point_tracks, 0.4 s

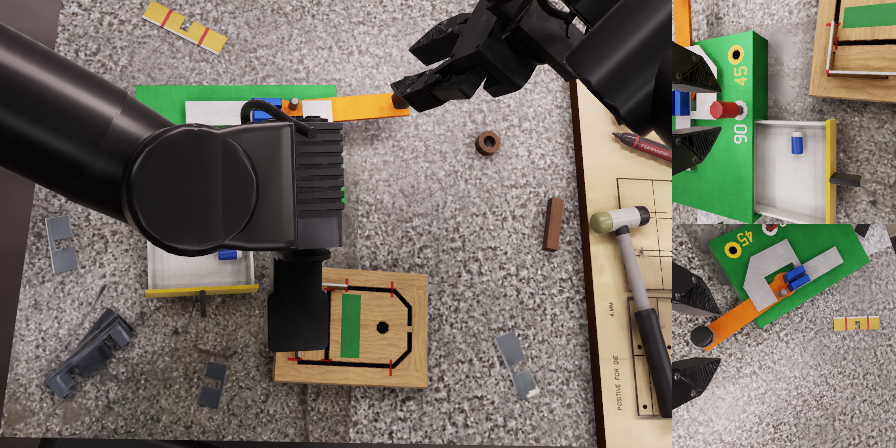R 78 -150 827, -47 5 88, 45 -84 29, 40. L -68 -49 814, -19 -11 98, -98 3 -19, 32. Camera 866, 18 -23 -96
0: (491.5, 42.9, 0.722)
1: (401.9, 96.4, 0.819)
2: (427.5, 49.3, 0.836)
10: (282.2, 180.8, 0.697)
11: (240.3, 174.6, 0.809)
12: (292.9, 173.6, 0.819)

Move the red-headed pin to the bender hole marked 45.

0: (491.6, 42.9, 0.722)
1: (401.9, 96.6, 0.819)
2: (427.7, 49.1, 0.836)
10: (280.9, 184.6, 0.706)
11: (239.1, 178.0, 0.819)
12: (291.7, 176.9, 0.828)
